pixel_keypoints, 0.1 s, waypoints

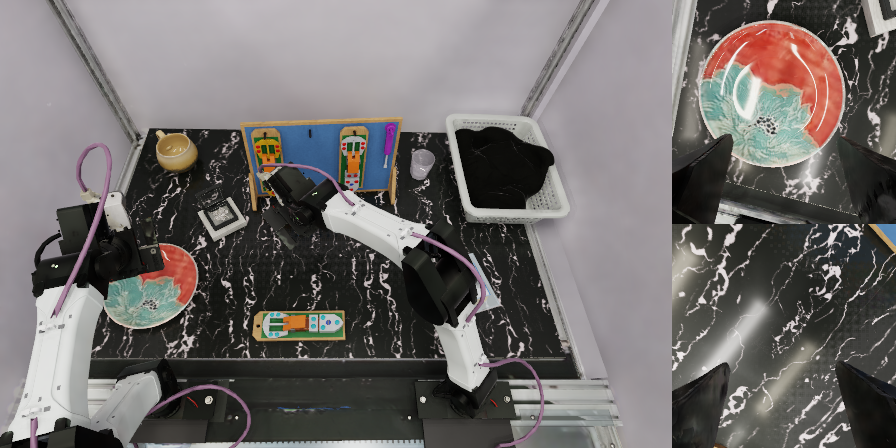R -72 6 925, -25 4 97, 74 -63 21, 84. L -407 78 790, -20 -11 97, 96 -21 18, 84. Camera 889, 2 -54 -84

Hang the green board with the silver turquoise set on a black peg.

R465541465448592455471531475 L280580500329549500273569500
